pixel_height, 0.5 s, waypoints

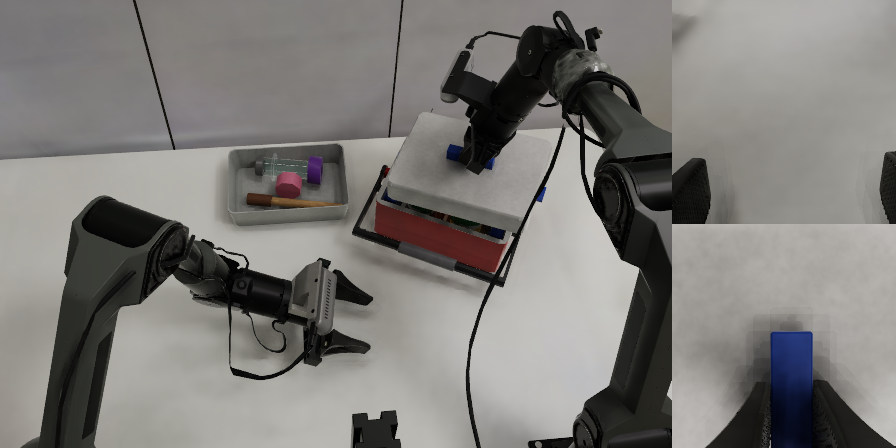R 197 746 672, -26 96 14, 40 -2 92, 16. L 38 884 464, 90 42 -7, -7 -1 -100, 71. Camera 919, 0 81 59, 100 0 0

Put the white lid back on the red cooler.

R464152164505498503484 L362322036500500500501
